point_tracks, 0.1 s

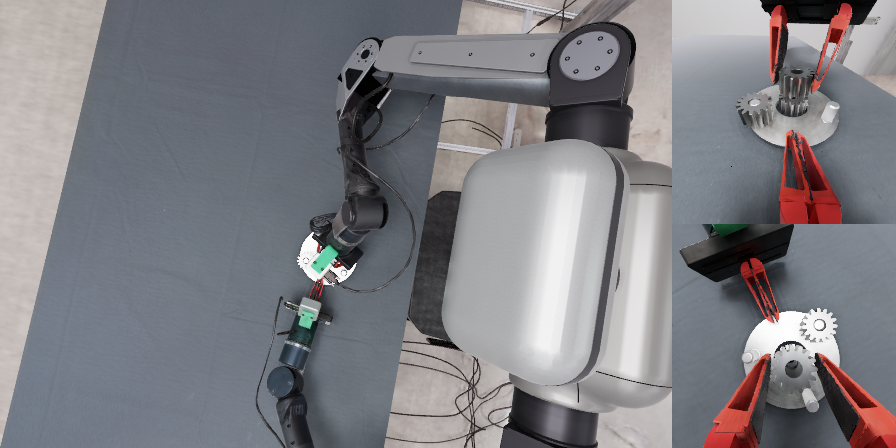R -15 73 868, -32 42 85, -75 -66 5, 42. L -39 143 902, 31 -87 39, 95 32 -4, 0. Camera 925, 0 -7 -100
0: (347.6, 235.3, 0.767)
1: (339.7, 265.0, 0.867)
2: (319.4, 247.0, 0.870)
10: (301.9, 333.2, 0.855)
11: (323.4, 285.3, 0.902)
12: (315.5, 282.5, 0.902)

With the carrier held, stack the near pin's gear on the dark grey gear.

0: (347.3, 236.0, 0.774)
1: (332.8, 259.3, 0.876)
2: (326.3, 253.5, 0.877)
10: (303.1, 334.7, 0.865)
11: (323.2, 287.2, 0.916)
12: (315.4, 284.7, 0.916)
